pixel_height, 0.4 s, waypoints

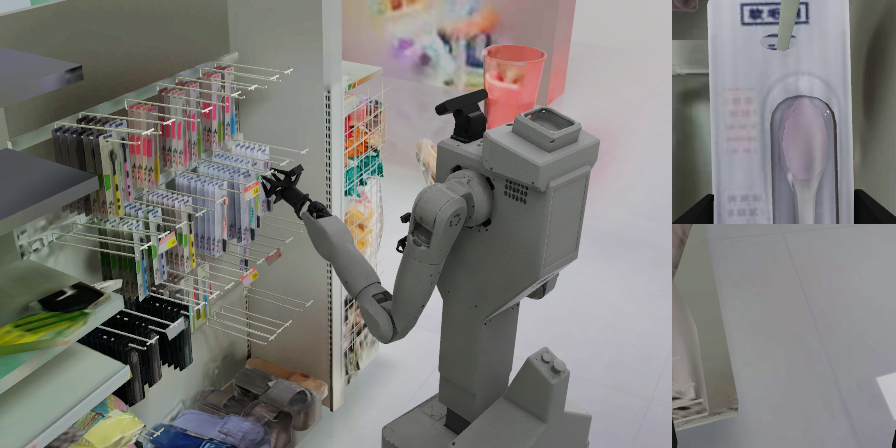R 269 1529 2784, -45 62 65, 74 -15 66, 89. L -224 1100 2469, -75 -45 49, 54 0 84, 56. Base. Camera 1953, 0 46 89, 100 0 0

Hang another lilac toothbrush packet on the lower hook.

R407244424500500500499 L308182858500500501492 B500500500
